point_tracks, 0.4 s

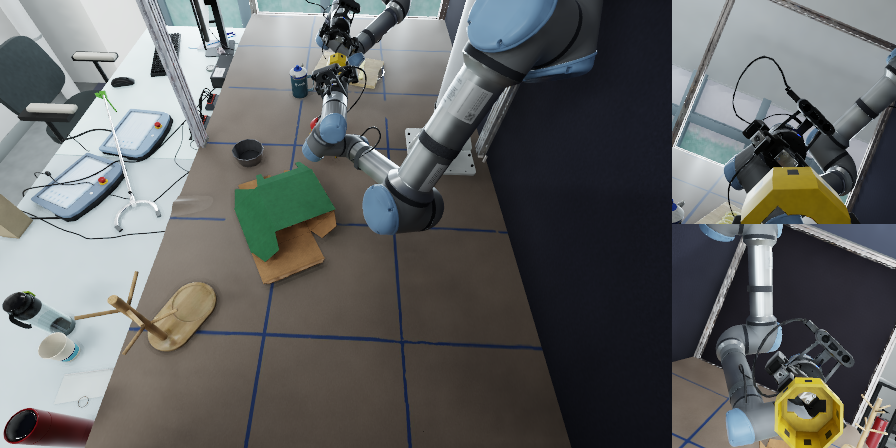R 11 -620 1216, -3 84 -55, -92 -24 -32, 87. L 6 -524 1153, 4 -83 56, 93 -17 -33, 70. Camera 1008, 1 -57 -82
0: (340.0, 31.0, 1.282)
1: (352.8, 54.9, 1.233)
2: (325.1, 42.7, 1.199)
10: (336.2, 90.0, 1.086)
11: (350.3, 63.7, 1.138)
12: (325.4, 72.3, 1.168)

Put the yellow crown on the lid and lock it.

0: (340.0, 32.4, 1.278)
1: (352.8, 56.5, 1.229)
2: (325.0, 44.2, 1.195)
10: (335.9, 89.7, 1.087)
11: (344.3, 65.1, 1.145)
12: (330.6, 69.7, 1.161)
